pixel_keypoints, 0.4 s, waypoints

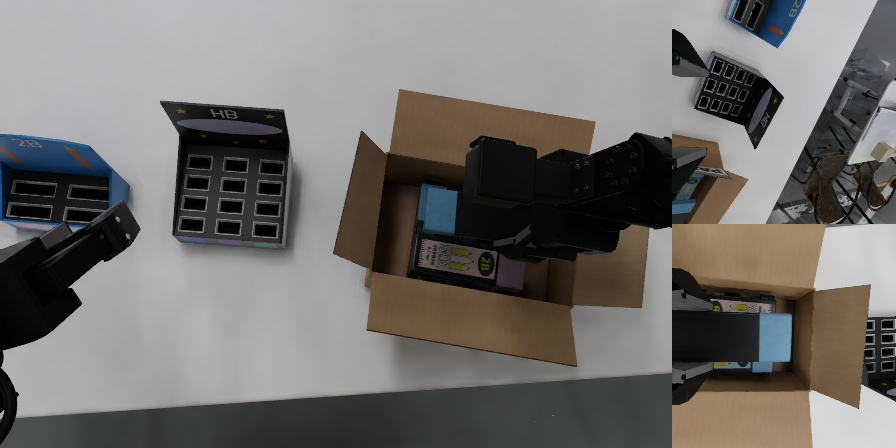R 176 -5 656, -30 13 95, 12 -98 17, 46. L -193 6 527, 30 -45 84, 86 -25 -45, 60. Camera 803, 0 -24 -97

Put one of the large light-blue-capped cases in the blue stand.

R757442436646566391639487412 L186699466359555420294541445
